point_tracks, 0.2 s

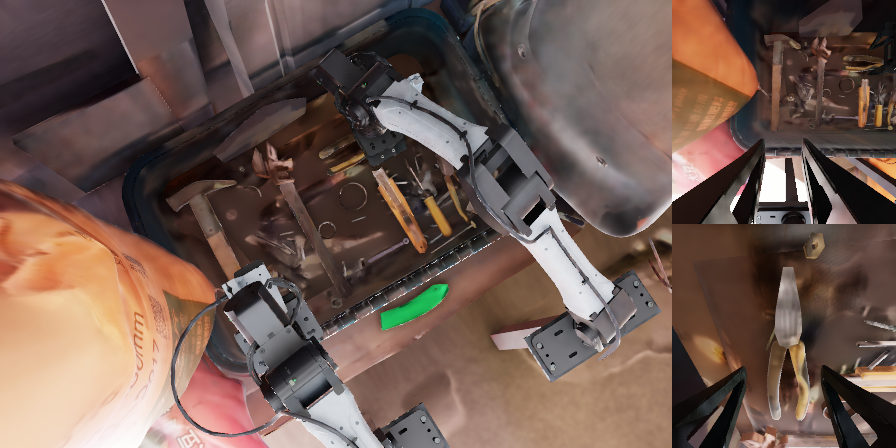R 56 -153 1523, -1 15 99, 50 86 -13, 80. L -92 128 1256, -21 -20 96, 85 -52 8, 40. Camera 2222, 0 -15 -99
0: (372.1, 115.3, 1.405)
1: (354.1, 109.4, 1.530)
2: (383.8, 159.2, 1.517)
10: (283.7, 343.8, 1.141)
11: (288.7, 304.3, 1.258)
12: (252.1, 327.0, 1.253)

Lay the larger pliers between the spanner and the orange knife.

0: (372.3, 116.3, 1.409)
1: (354.8, 110.9, 1.535)
2: (384.3, 160.9, 1.521)
10: (283.7, 343.8, 1.141)
11: (288.9, 304.1, 1.258)
12: (251.8, 327.0, 1.253)
